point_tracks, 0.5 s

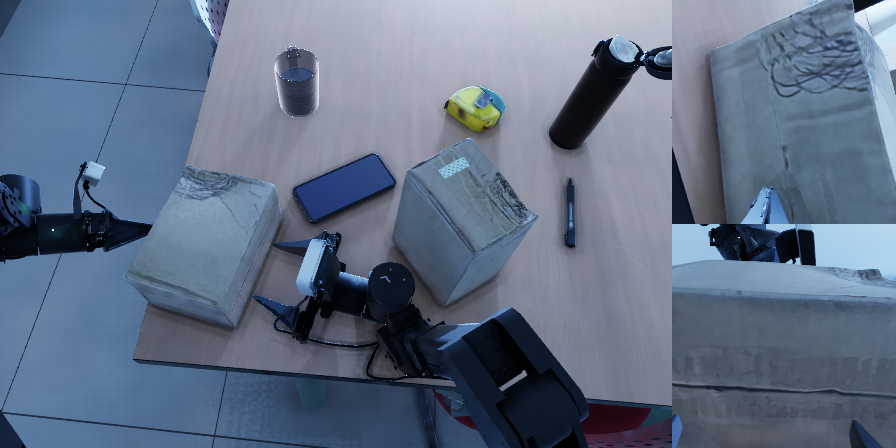R -95 72 762, -95 -27 13, 30 -84 45, 84. L -286 8 776, 87 -6 48, 48 -5 -88, 0. Camera 758, 1 -46 -89
0: (349.2, 295.0, 0.746)
1: (259.6, 303.9, 0.739)
2: (284.2, 242.1, 0.785)
10: (59.2, 234.7, 0.718)
11: (149.7, 228.7, 0.768)
12: (147.6, 229.2, 0.785)

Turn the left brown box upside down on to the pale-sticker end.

0: (346.6, 299.9, 0.737)
1: (255.8, 307.4, 0.730)
2: (281.8, 244.7, 0.775)
10: (56.0, 243.0, 0.713)
11: (147.2, 236.6, 0.764)
12: (145.0, 236.8, 0.781)
